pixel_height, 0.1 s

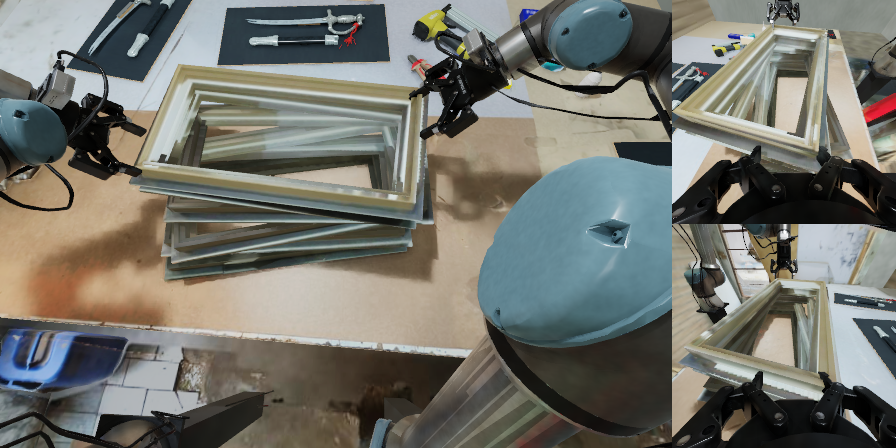R 151 533 445, -73 68 -10, -13 1 99, 88. L -382 529 365, 56 83 7, 13 0 -99, 88. Camera 735, -2 93 38, 100 2 0

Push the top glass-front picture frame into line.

R416117204500500500500 L142153205500500500500
